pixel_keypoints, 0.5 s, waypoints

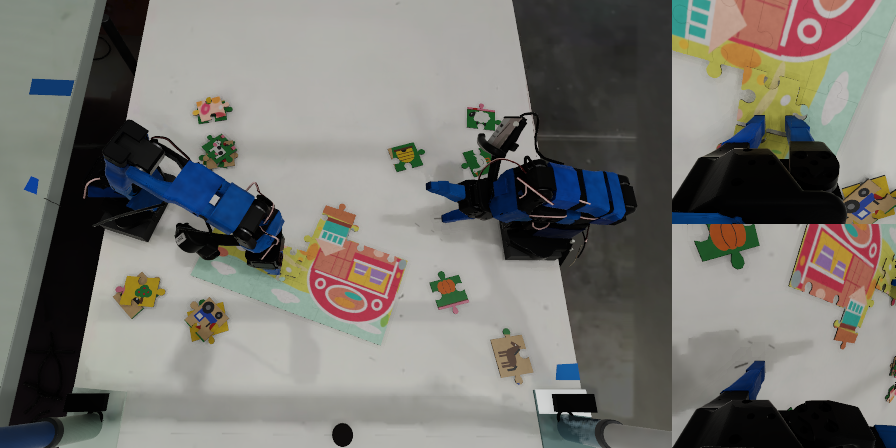R 162 -15 629, -59 27 76, -81 -21 -55, 114. L -94 66 638, 8 40 91, -7 91 -40, 16. Camera 636, 1 -37 -93

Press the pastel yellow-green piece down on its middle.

L424522511451588498451552505
